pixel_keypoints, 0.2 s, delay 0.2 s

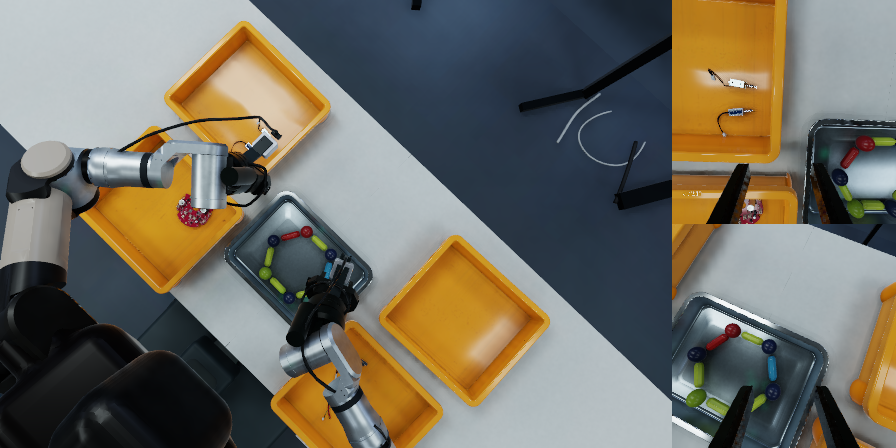R 1 137 1026, 16 -39 91, 94 34 -2, 55. L -195 -124 1048, 18 -14 97, 73 68 -4, 54. Camera 1190, 0 -5 -100

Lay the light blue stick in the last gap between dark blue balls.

done
